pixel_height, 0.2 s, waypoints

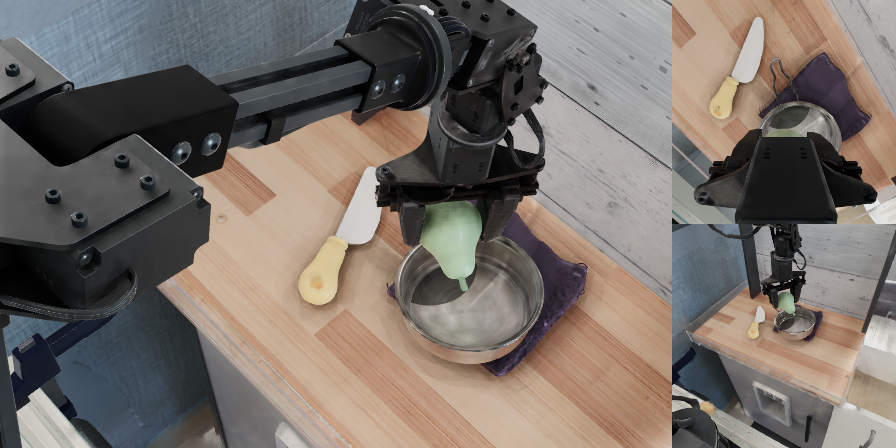R 72 517 357, -3 100 -1, 99 3 12, 39. Camera 609, 0 83 57, 100 0 0

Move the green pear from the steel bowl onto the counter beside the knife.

R452214096500499498493
